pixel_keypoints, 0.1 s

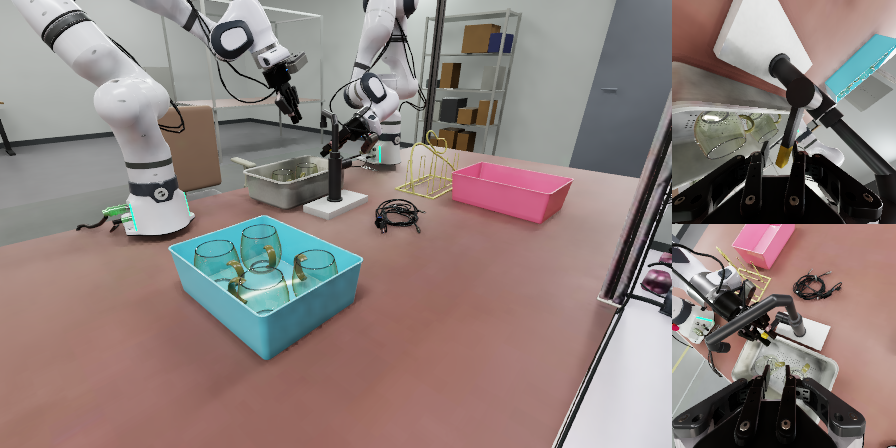R -130 -346 1126, 36 78 51, -21 60 -77, 28. L -37 -258 1215, -73 62 -27, 20 -18 -96, 36. Camera 429, 1 -91 -40

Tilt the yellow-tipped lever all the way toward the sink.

R444288500463337503458347497 L517360497494383499490392499
